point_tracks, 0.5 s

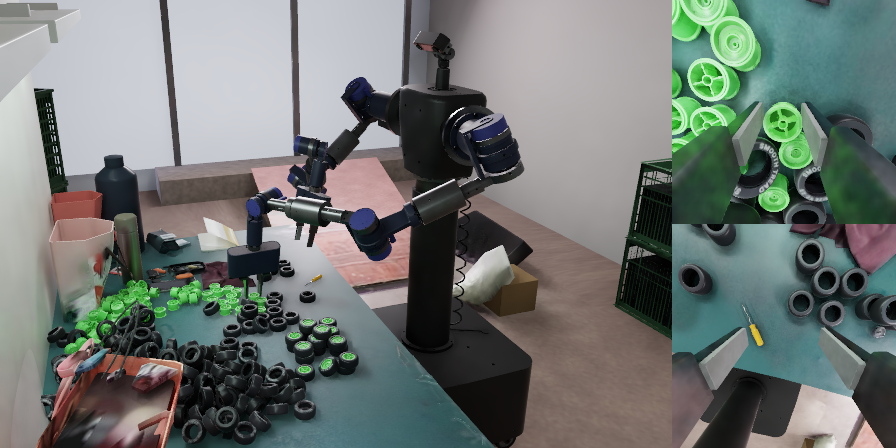R -108 53 2058, -21 96 20, -58 -29 77, 68. L -259 215 1908, -9 85 51, 91 -14 39, 34. Camera 885, 0 -94 -34
0: (311.2, 205.4, 2.034)
1: (311.0, 243.8, 2.024)
2: (297.0, 235.8, 2.092)
10: (253.9, 261.2, 1.847)
11: (261.3, 291.3, 1.919)
12: (244.6, 294.5, 1.898)

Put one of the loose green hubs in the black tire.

0: (306.4, 201.7, 2.067)
1: (306.5, 239.5, 2.058)
2: (292.7, 231.7, 2.125)
10: (270.2, 242.9, 1.832)
11: (275.7, 274.1, 1.902)
12: (261.6, 276.7, 1.884)
